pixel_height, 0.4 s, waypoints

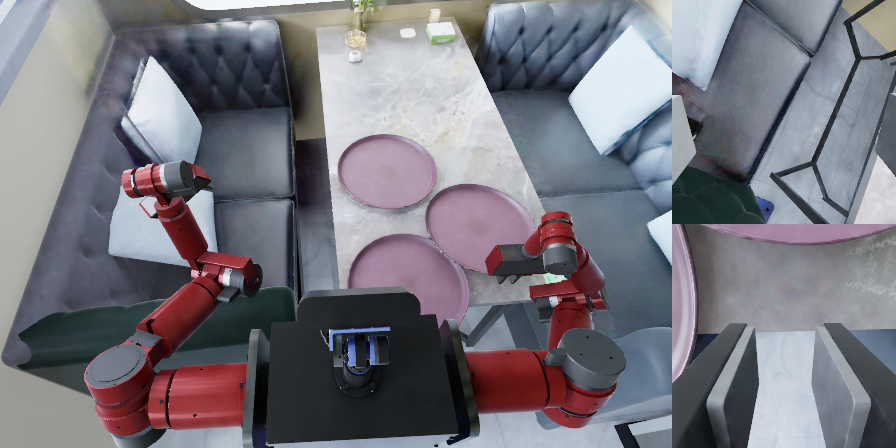R 438 955 469, -3 100 4, 100 2 5, 22. L -390 818 650, 6 83 55, 76 -39 51, 78. Camera 1366, -1 83 56, 100 2 0

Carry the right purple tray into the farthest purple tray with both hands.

R507277410500500500499 L235182480497500449500
